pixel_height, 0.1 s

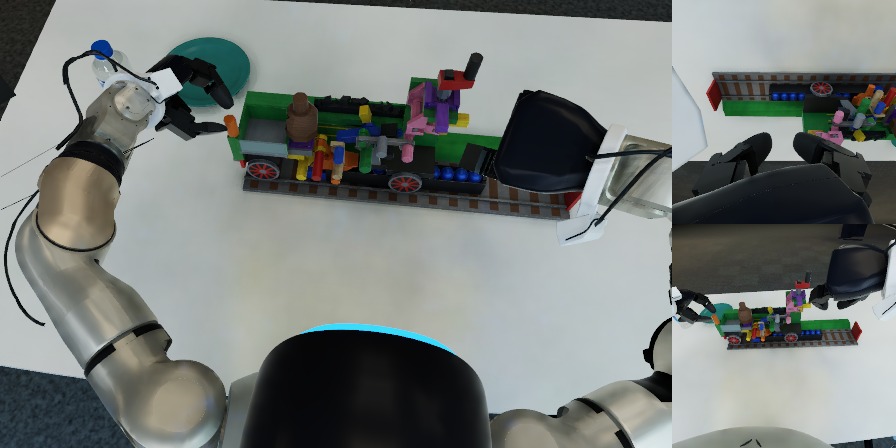R 186 438 289, 6 88 47, -99 1 11, 21, tips -15 65 132, -15 94 129, -51 38 63. L -158 534 432, 71 70 -6, 11 -2 99, 31, tips 5 60 127, 6 99 133, 43 37 57. Camera 699, 0 90 44, 100 0 0

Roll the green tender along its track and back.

R509163261500500500507t500500500i500499500 L228120154499500501507t500501500i500499500m500500500
